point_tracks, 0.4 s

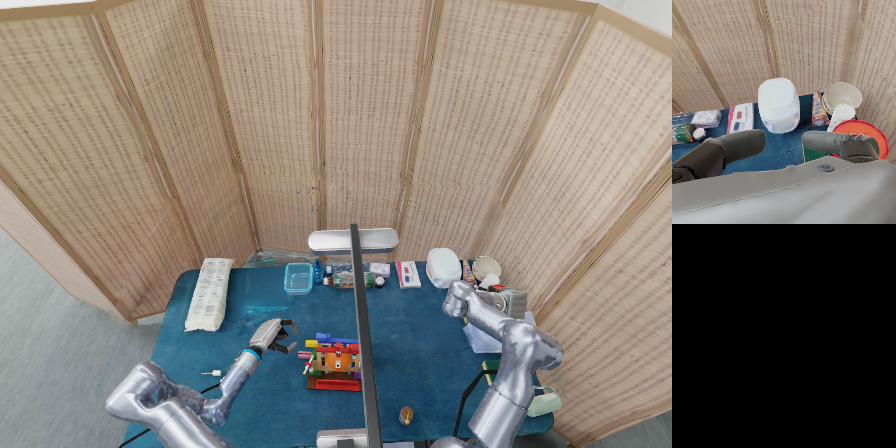R 500 199 1047, -2 -34 94, 99 13 6, 28, tips -12 98 119, -23 129 134, -28 81 85, -45 83 78, -63 85 72. L -124 358 1062, 88 29 38, 1 -80 60, 25, tips -5 93 119, 14 120 146, 16 84 79, 34 90 74, 51 88 66. Camera 1247, 0 -69 -72
0: (518.3, 311.4, 0.934)
1: (490.5, 287.7, 1.045)
2: (505.6, 289.6, 1.048)
3: (-0.012, 0.098, 0.119)
4: (-0.023, 0.129, 0.134)
5: (-0.028, 0.081, 0.085)
6: (-0.045, 0.083, 0.078)
7: (-0.063, 0.085, 0.072)
10: (259.2, 332.1, 1.016)
11: (296.8, 331.5, 1.075)
12: (295.7, 345.8, 1.048)
13: (-0.005, 0.093, 0.119)
14: (0.014, 0.120, 0.146)
15: (0.016, 0.084, 0.079)
16: (0.034, 0.090, 0.074)
17: (0.051, 0.088, 0.066)

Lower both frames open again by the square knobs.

0: (498.1, 320.2, 0.924)
1: (477.8, 292.8, 1.034)
2: (491.0, 299.0, 1.037)
7: (-0.063, 0.085, 0.073)
10: (273.8, 328.4, 1.039)
11: (312.7, 327.8, 1.076)
12: (311.2, 342.7, 1.041)
13: (-0.005, 0.093, 0.118)
14: (0.014, 0.119, 0.146)
